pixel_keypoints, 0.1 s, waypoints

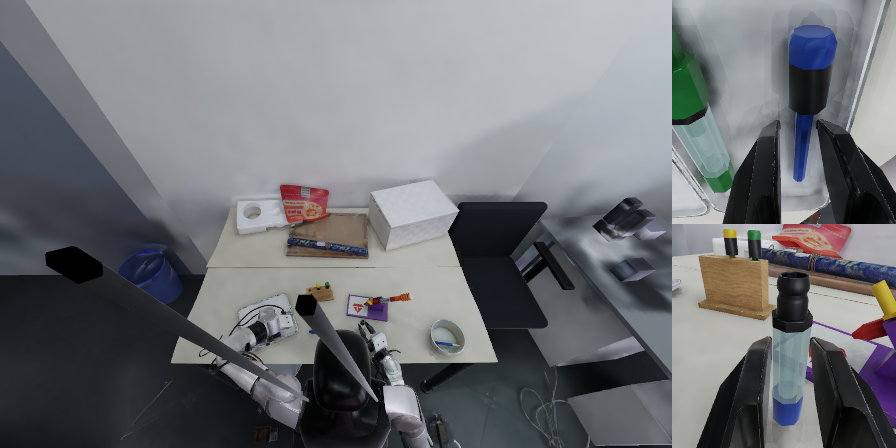R 98 378 943, -50 -66 57, 87 -38 32, 17. L -256 430 956, -19 71 67, 42 68 -60, 16. Camera 1019, 0 -66 -75

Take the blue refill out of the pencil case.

R545698505524654507528649501 L433649499433675504433667494
